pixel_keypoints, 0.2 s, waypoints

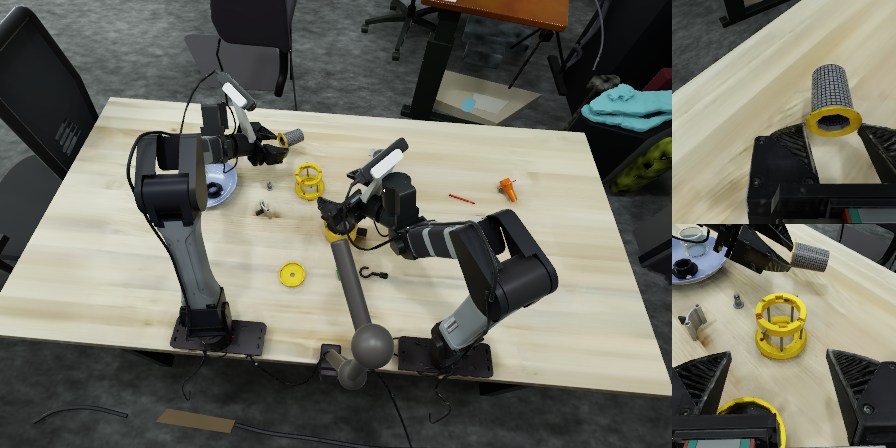R 2 -92 890, -68 -43 60, 70 -62 35, 92. L -155 -227 1012, 66 -23 71, 63 69 -36, 51. Camera 846, 2 -50 -87

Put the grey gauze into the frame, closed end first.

R535475506482469505517427509 L409382470450383480435370481
